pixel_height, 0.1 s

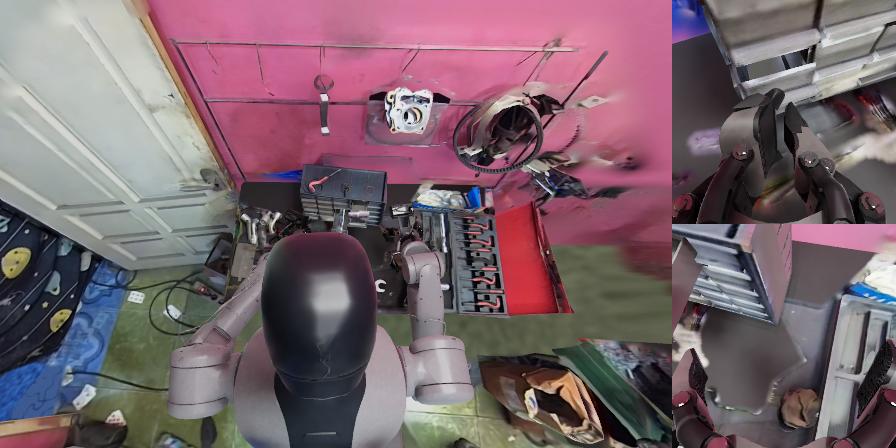R 204 1094 489, -14 57 81, 99 0 17, 121. L -100 1227 555, 40 34 85, 90 0 -43, 0. Camera 1283, 0 91 41, 100 0 0

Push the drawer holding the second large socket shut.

L309219057500500500500
